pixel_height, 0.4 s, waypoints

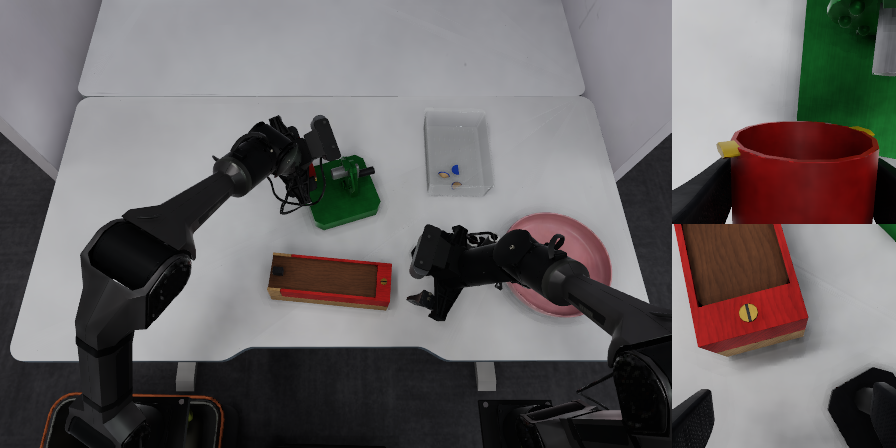R 150 789 252, -47 87 16, 33 0 94, 86. L -73 773 469, 10 90 43, 34 37 -86, 69. Camera 876, 0 91 41, 100 0 0

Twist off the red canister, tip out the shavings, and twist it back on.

R421276086500500500501 L306180088493503502490
